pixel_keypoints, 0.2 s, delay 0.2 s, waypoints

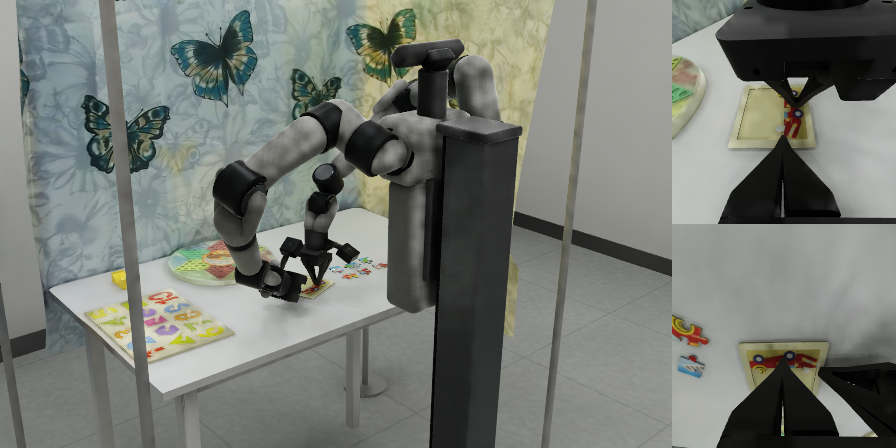R -48 138 1942, 0 94 34, -51 29 -81, 0. L -91 159 1906, 41 25 88, 87 20 -46, 0. Camera 818, 0 -94 -34

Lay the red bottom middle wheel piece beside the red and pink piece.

R477522502481588502476593502 L439594497467613496460610496
